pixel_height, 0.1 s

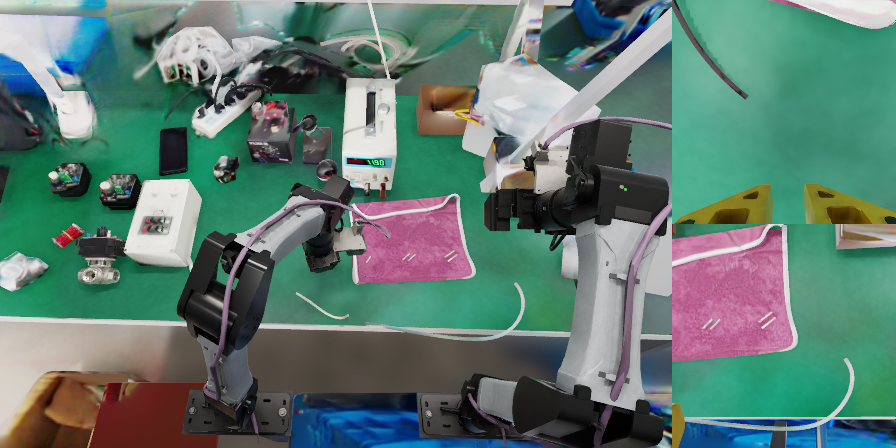R 315 580 359, 0 89 46, 100 1 -2, 94. L -35 828 395, 0 100 5, 27 5 -96, 14. Camera 887, 0 86 51, 100 0 0

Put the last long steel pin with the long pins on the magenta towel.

R525216308500500500501 L303257069509518501501
